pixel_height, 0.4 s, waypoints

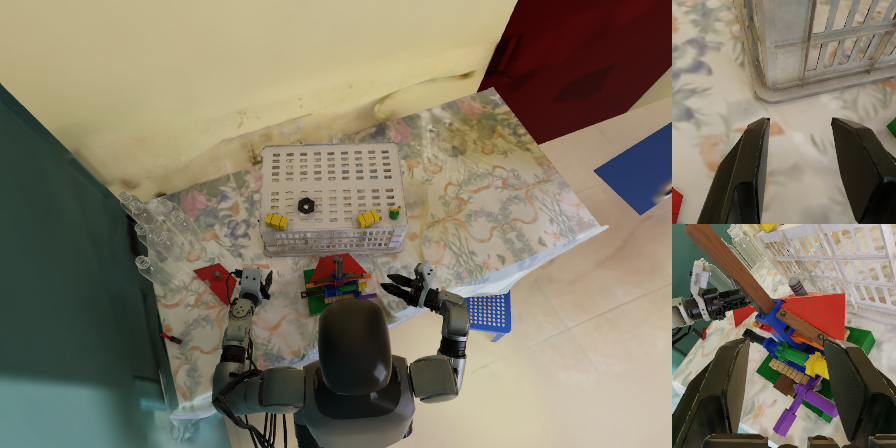R 138 980 301, -87 22 44, 48 59 65, 40. L -202 1076 358, 21 47 86, 97 -1 -23, 35. Camera 1163, 0 90 43, 100 0 0

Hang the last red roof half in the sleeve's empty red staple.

R388282182500500500499 L241276082502441505499
